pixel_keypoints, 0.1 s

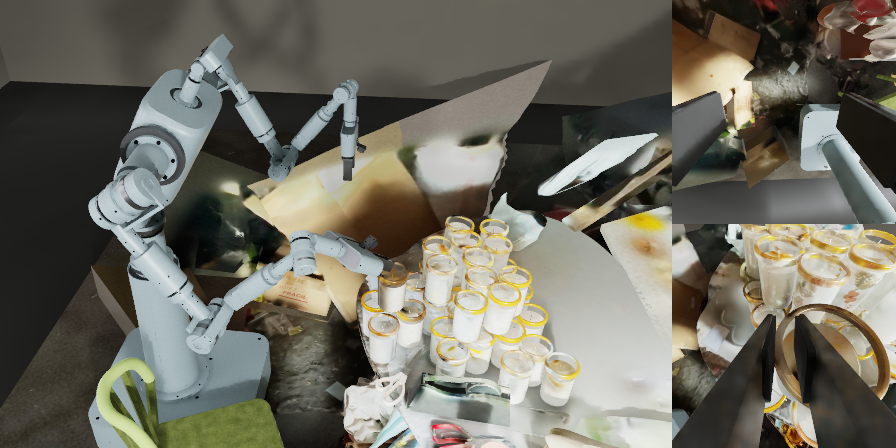R 131 104 1745, 70 23 68, 56 42 -72, 14. L 45 -186 2333, 0 84 54, -12 53 -84, 88. Camera 1325, 0 -83 -56

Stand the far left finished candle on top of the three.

R519553503547563501552569506 L513374500511432500514410500
